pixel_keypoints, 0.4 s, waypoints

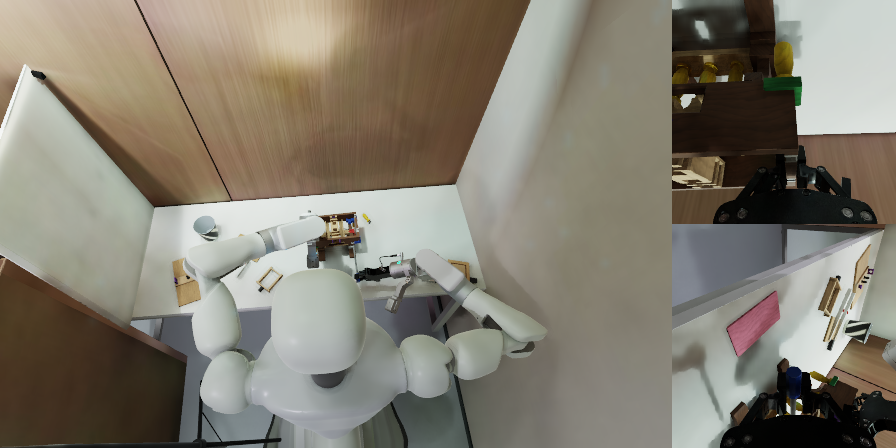R 84 191 1270, -81 24 53, -58 -38 -72, 13. L -89 17 1350, -3 2 100, -100 6 -3, 9. Camera 1298, -3 -52 -85

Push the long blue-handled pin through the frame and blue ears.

R552567504524577500521574507 L475506500474507500478506500
